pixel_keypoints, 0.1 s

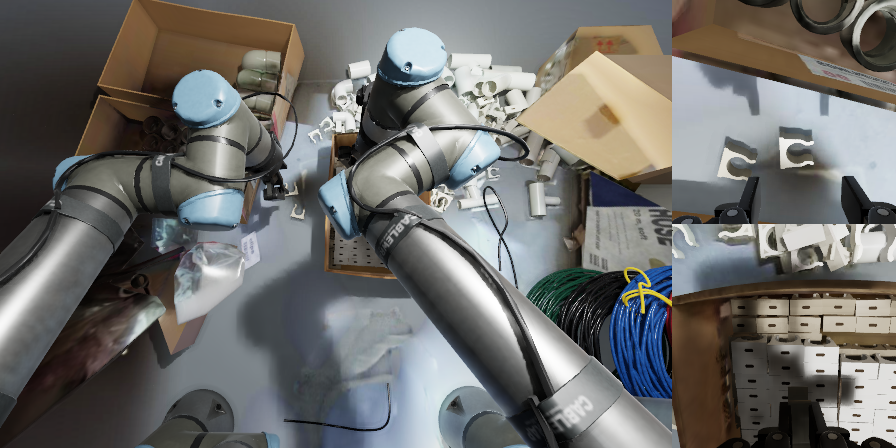R 63 -111 647, -9 27 96, 99 7 7, 14. L -120 -101 666, 13 17 98, -9 -98 18, 56. Camera 730, 1 -17 -99

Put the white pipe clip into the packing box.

R539384510525426510534428507 L431405512446414510448457512
